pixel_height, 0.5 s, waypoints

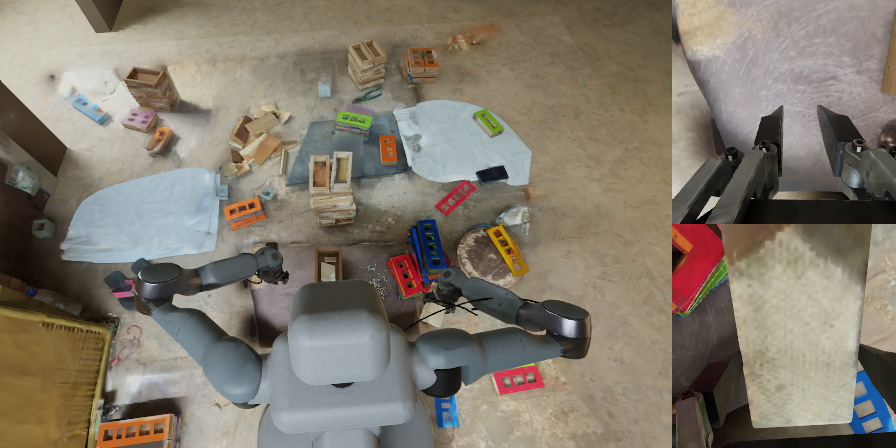R 364 1423 404, 1 100 -1, 90 -2 -43, 83. L -254 1390 500, -1 100 9, 100 1 2, 26. Camera 1587, -2 87 49, 100 2 0

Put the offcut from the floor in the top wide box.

R398290186501476501459 L279285199499500500499
